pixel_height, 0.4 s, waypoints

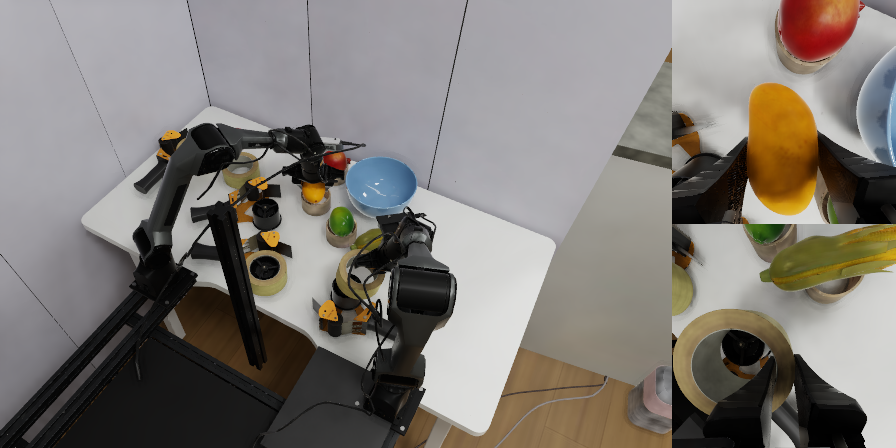R 110 1020 701, -21 94 28, 96 14 25, 19. L -53 1060 1003, 2 96 27, 100 0 -8, 62. Camera 1144, 0 77 63, 100 -1 0

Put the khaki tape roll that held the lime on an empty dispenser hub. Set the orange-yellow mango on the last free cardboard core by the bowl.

R374270121505494501481 L316188076501501500475
